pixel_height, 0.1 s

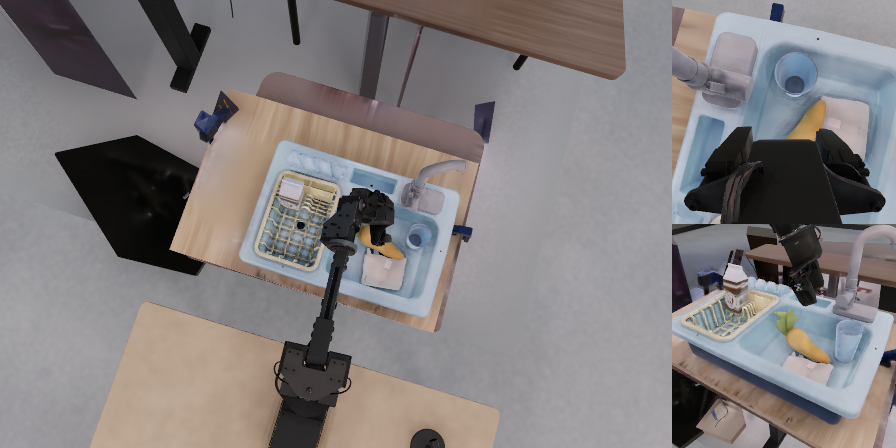R 98 1054 207, 43 90 0, -5 3 -100, 50. Camera 1180, 0 98 19, 100 0 0

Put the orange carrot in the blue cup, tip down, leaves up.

R378225115500533506501
